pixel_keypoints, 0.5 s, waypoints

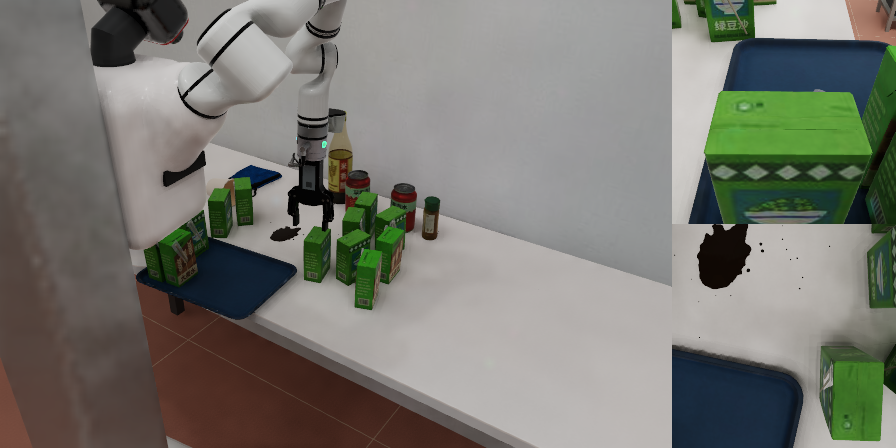R -51 -6 1270, -3 90 43, 95 16 -28, 55. L -366 70 1409, 63 78 5, -49 44 -75, 0. Camera 788, 0 -86 -51

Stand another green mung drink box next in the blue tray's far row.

R482433538464508537500517536 L304484500335550500341543500
